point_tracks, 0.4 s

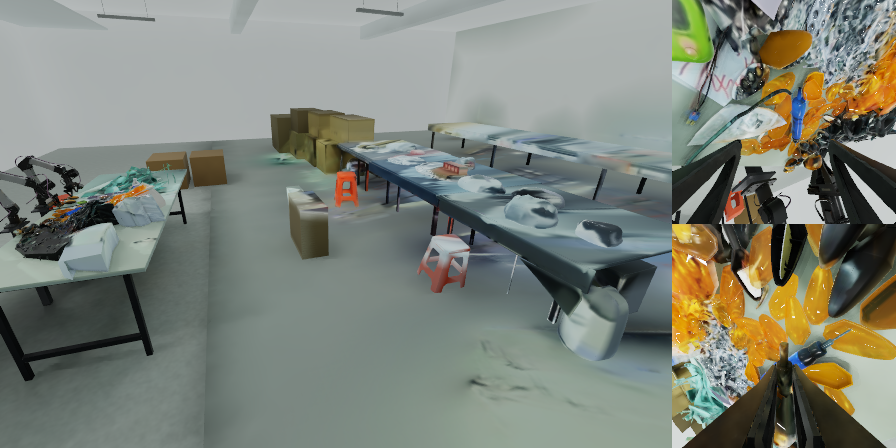R -2305 -153 2725, 44 71 54, -73 64 -25, 14. L -2393 -280 2981, 43 90 -3, 83 -41 -38, 88. Camera 1052, 0 -92 -39
0: (46.6, 194.7, 2.660)
1: (61.8, 204.4, 2.730)
2: (57.9, 207.0, 2.721)
10: (68.5, 181.6, 2.984)
11: (77.0, 190.7, 2.960)
12: (70.8, 196.0, 3.001)

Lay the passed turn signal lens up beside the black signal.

0: (59.7, 190.8, 2.769)
1: (76.5, 196.3, 2.825)
2: (75.4, 198.3, 2.826)
10: (68.4, 180.9, 2.928)
11: (82.4, 184.8, 2.927)
12: (75.8, 194.1, 2.939)
